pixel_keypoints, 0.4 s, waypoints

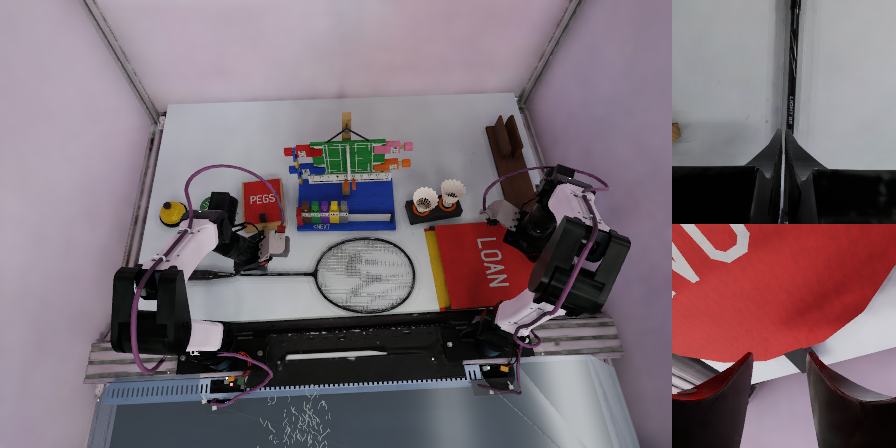R 484 66 1005, 1 46 89, 45 -79 41, 40. L -174 105 1002, 61 36 71, 4 87 -49, 0. Camera 978, -2 -47 -88

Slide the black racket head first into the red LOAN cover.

R718507499692553500698527497 L393543499434571496434559496
